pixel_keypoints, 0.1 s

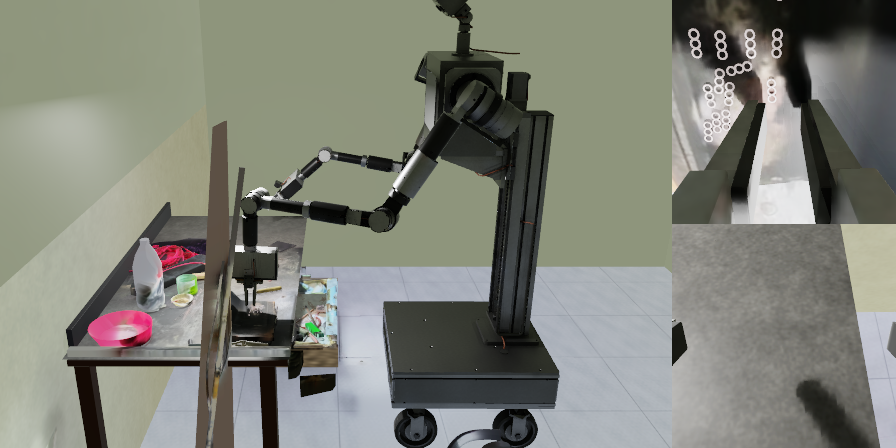R -260 -82 2580, -74 63 24, 1 -34 94, 82. L -244 222 1850, -4 93 36, -100 -4 -2, 13. Base. Camera 881, 0 -94 -34

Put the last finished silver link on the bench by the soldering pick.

R457441500 L415560500411616500419617500 B500500500
